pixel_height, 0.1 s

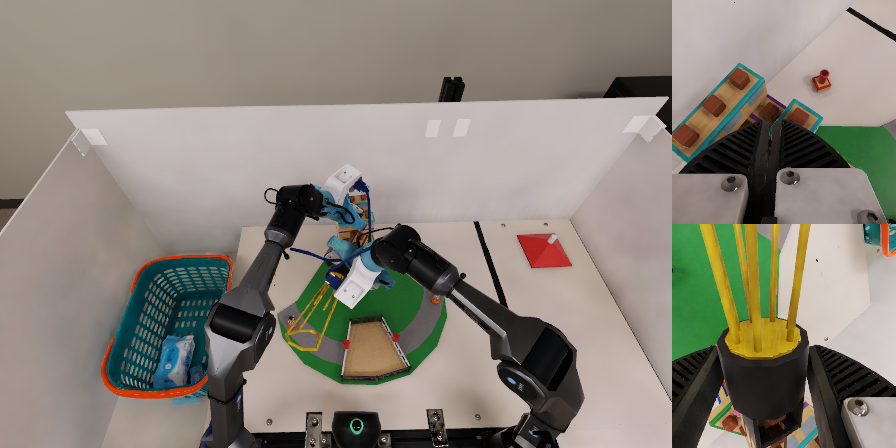R 7 693 418, -38 86 34, -78 -49 38, 54. L 42 666 578, 52 70 49, 68 0 -73, 0. Camera 905, -1 78 63, 100 1 0

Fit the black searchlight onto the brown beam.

R344271212500500500466 L356211238500500500500
